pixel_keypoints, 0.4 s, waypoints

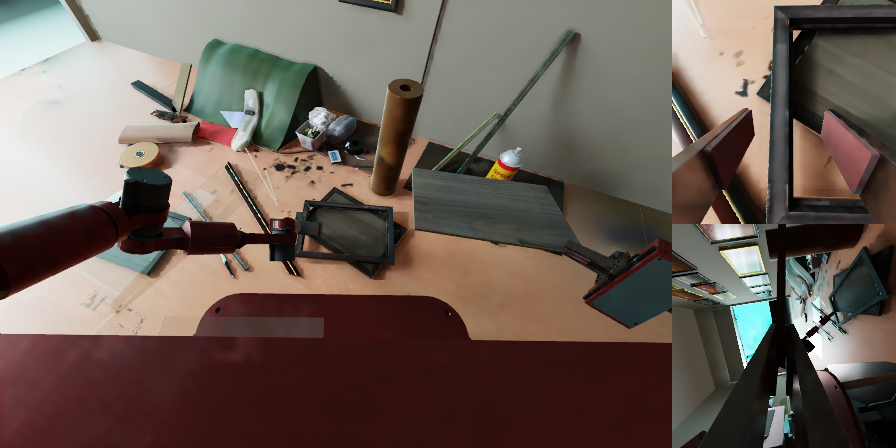R 446 49 518, -72 -52 46, -5 70 72, 5. L -123 17 1002, 4 5 100, 100 9 -4, 55. Base. Camera 908, 1 -56 -83

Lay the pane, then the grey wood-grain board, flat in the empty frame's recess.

R813599500738535504731544496 L460503491478506492455504492 B500500500
